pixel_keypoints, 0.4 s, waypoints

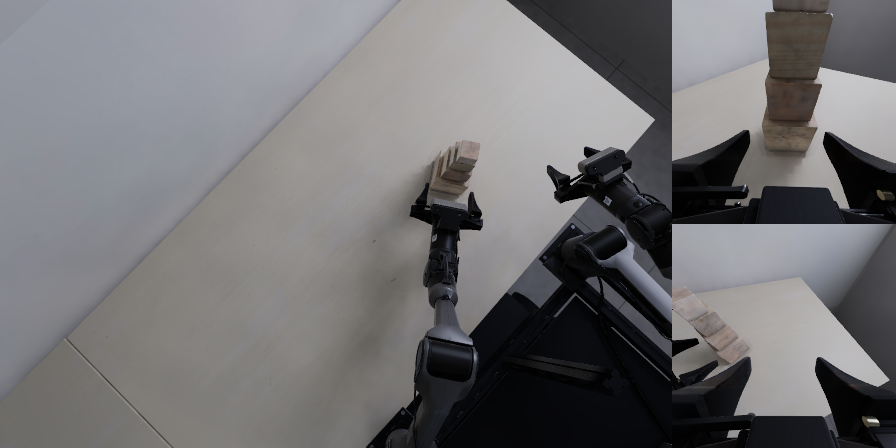R 492 -129 1141, -33 -58 74, 90 -44 6, 83. L 263 -70 1272, 19 -81 55, 98 20 -4, 99. Camera 1321, 0 -18 -98

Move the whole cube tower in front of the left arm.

R773454500710425500755391500 L611487531641436530590420530
